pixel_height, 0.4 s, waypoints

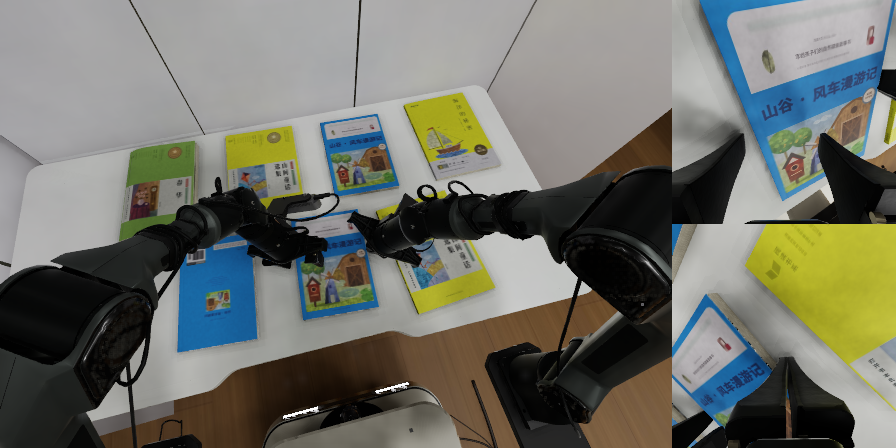R 77 651 231, -27 95 14, 82 31 -49, 0. L -67 636 194, 39 92 -9, 92 -39 -6, 69. Camera 664, 0 92 40, 100 0 0

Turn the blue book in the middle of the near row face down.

R368251013500495500501 L309262025498500497501
